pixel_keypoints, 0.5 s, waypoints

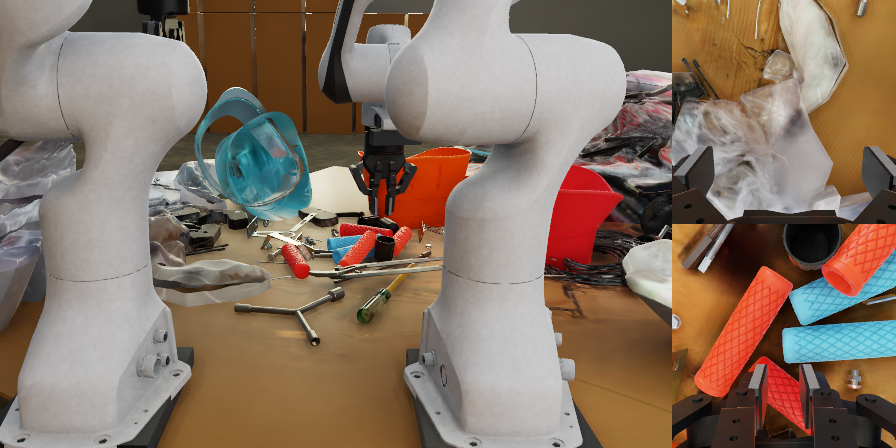R 88 -36 1250, -2 96 28, -97 5 -23, 20. L -258 -209 995, -1 95 31, -3 31 -95, 85. Camera 408, 0 -96 -29

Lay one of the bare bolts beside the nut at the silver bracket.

R506389520516478518493479522
